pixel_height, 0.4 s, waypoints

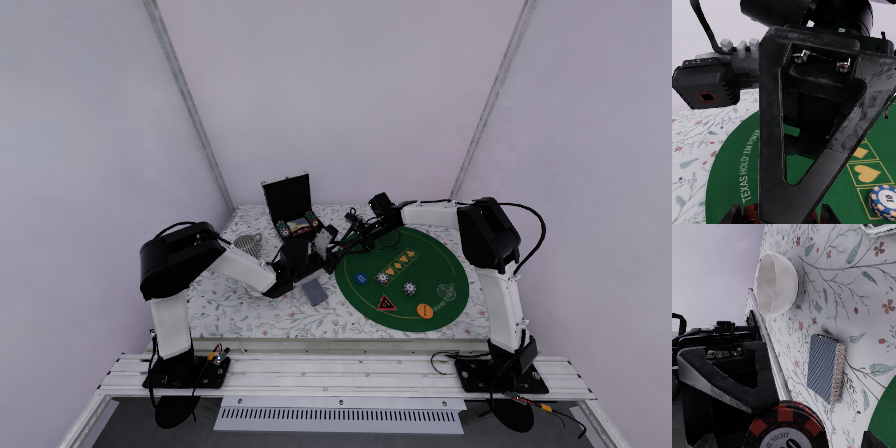R 29 515 493, -88 39 -28, 30 91 30, 75. L 12 508 483, 75 12 65, 64 7 -76, 40. Camera 651, -1 64 77, 100 1 0

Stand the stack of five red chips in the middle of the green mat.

R346246135502501500501 L341247143500500500487
